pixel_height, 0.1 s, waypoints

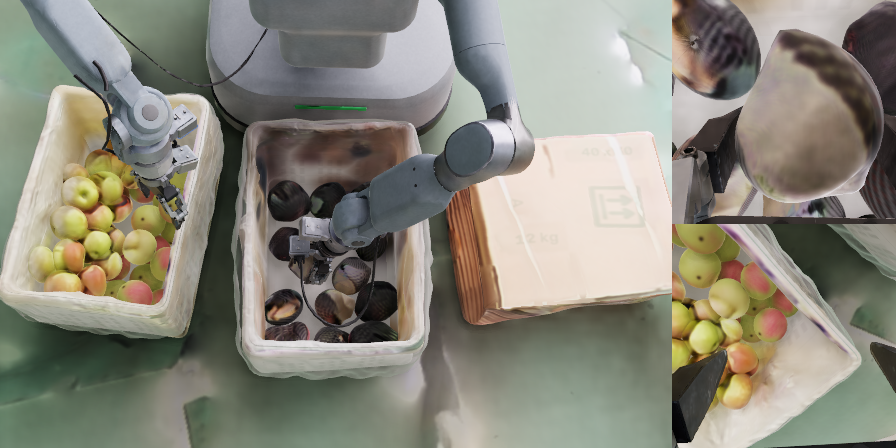R -299 1520 573, -5 98 -20, 68 -11 -72, 94. L -32 1821 557, -34 94 -4, -2 4 100, 69. Camera 1924, 2 94 34, 100 -2 0

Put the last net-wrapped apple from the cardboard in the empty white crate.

R163212404500500500499 L306267098501500501459
